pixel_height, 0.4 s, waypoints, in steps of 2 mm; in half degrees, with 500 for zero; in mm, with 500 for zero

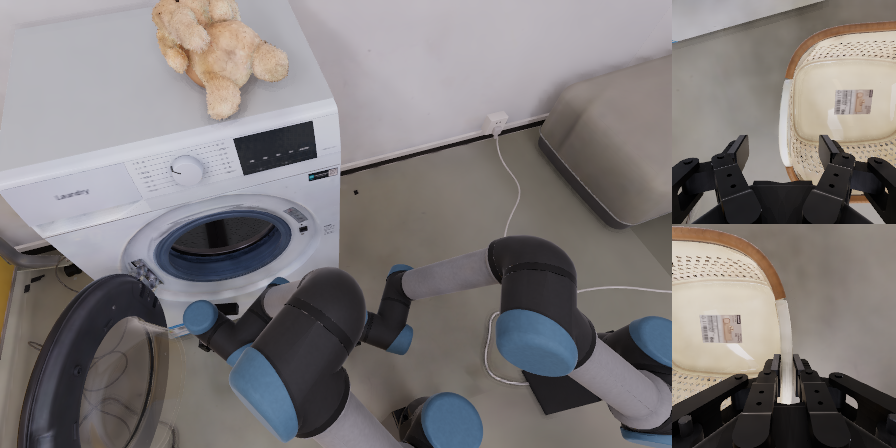R -1 1203 310, -13 99 -1, 99 13 6, 10. L -294 1151 293, 4 100 0, 100 -4 7, 63. Camera 1371, 0 85 53, 100 0 0

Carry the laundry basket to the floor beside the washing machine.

R335348084500501501490 L234350102500499500493
